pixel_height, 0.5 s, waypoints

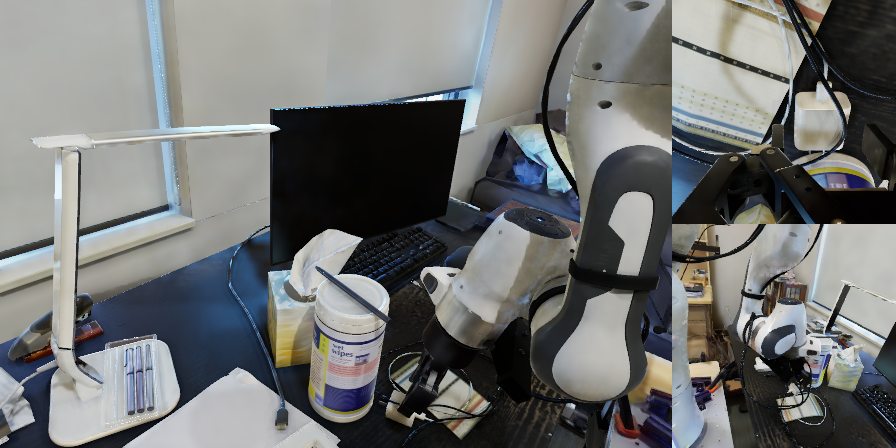R 161 529 471, -25 96 11, -41 0 -91, 60. Camera 575, 4 46 89, 100 -8 0

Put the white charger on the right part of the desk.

R402406017499499500495
